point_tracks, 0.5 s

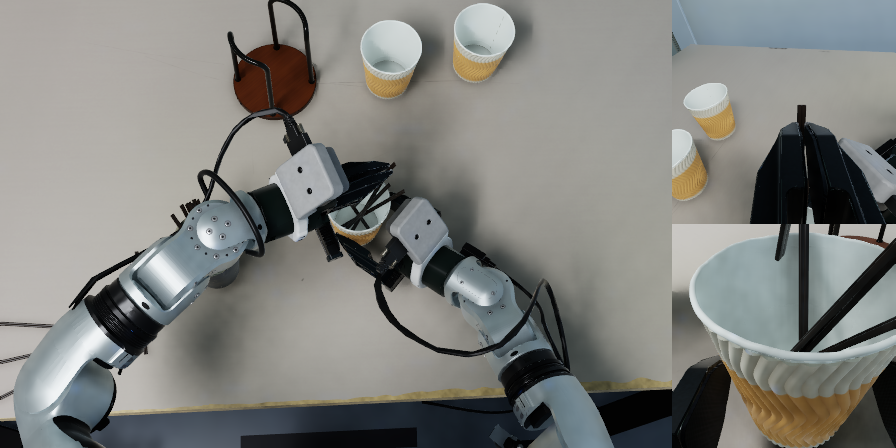R 29 -7 953, -75 -49 44, 63 -74 25, 62. L 42 -49 804, 88 -34 32, 41 90 -16, 3. Camera 939, 0 -32 -95
0: (448.0, 272.6, 0.900)
1: (339.3, 244.7, 0.943)
2: (384.2, 191.5, 0.963)
10: (266.0, 214.7, 0.765)
11: (385.3, 183.0, 0.802)
12: (375.4, 161.8, 0.806)

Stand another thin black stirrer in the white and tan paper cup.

0: (448.2, 272.6, 0.900)
1: (340.2, 243.7, 0.943)
2: (383.7, 192.2, 0.963)
10: (269.4, 234.0, 0.803)
11: (378.4, 195.1, 0.846)
12: (368.4, 178.6, 0.850)
